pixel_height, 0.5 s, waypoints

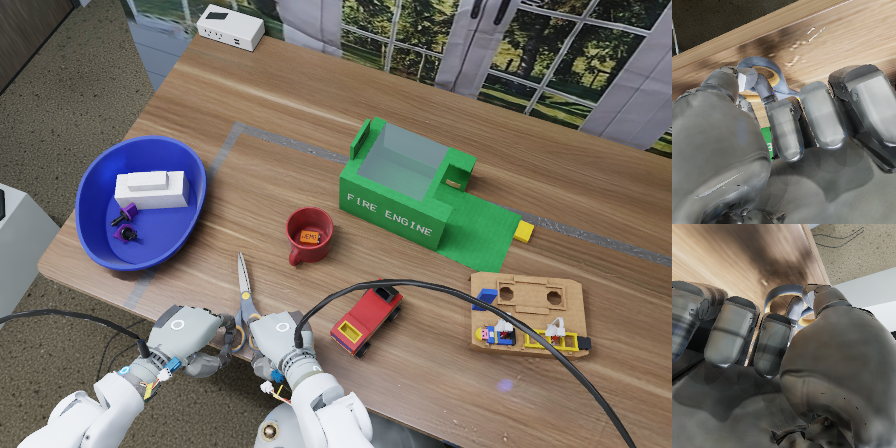R -142 1000 267, -24 97 6, 2 6 -100, 3, tips -49 -155 228, -48 -164 228, -23 -142 136, -2 -144 133, 17 -151 126. L -183 995 272, 24 97 7, 0 -7 100, 0, tips -69 160 211, -72 166 214, -45 148 126, -24 150 123, -4 157 116. Camera 1034, 0 89 46, 100 0 0

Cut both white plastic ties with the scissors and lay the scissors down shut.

R261343015501500500497t500500500i500500500 L234340039500500500522t494491505i498506503l500500500
